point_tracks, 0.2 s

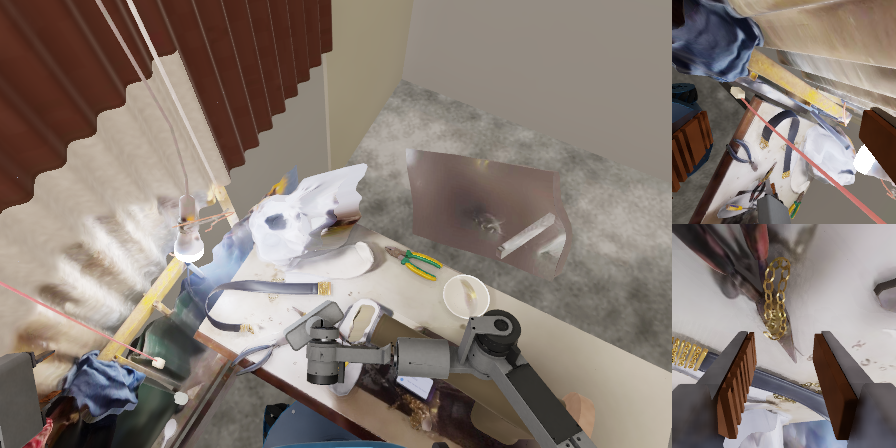R -73 246 1163, -17 12 98, -82 53 -21, 26. L -508 269 810, 2 -11 99, -10 -99 -11, 68. Camera 1198, -2 -45 -89
0: (313.5, 324.8, 1.046)
1: (315.1, 315.3, 1.168)
2: (300.0, 325.8, 1.158)
10: (-1.1, 410.0, 0.691)
11: (45.7, 351.5, 0.805)
12: (54.1, 398.8, 0.815)

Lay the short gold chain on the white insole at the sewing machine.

0: (315.7, 324.7, 1.051)
1: (317.7, 314.9, 1.173)
2: (303.3, 325.5, 1.165)
